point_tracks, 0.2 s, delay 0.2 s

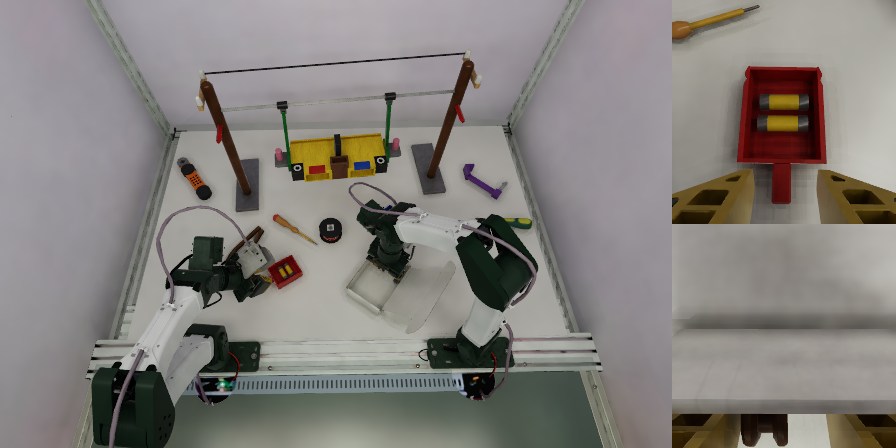R 133 117 1003, 1 51 86, 81 50 -31, 40. L -183 130 946, 59 5 81, 54 72 -44, 31. Camera 950, -1 -50 -87
0: (390.4, 246.9, 0.900)
1: (376.0, 261.6, 1.012)
2: (394.9, 273.5, 0.993)
10: (224.8, 278.2, 0.849)
11: (268.6, 283.1, 0.934)
12: (259.5, 267.4, 0.957)

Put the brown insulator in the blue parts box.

0: (390.3, 247.7, 0.903)
1: (375.7, 261.8, 1.015)
2: (394.6, 273.8, 0.997)
10: (224.8, 278.3, 0.849)
11: (268.7, 283.3, 0.934)
12: (259.4, 267.3, 0.957)
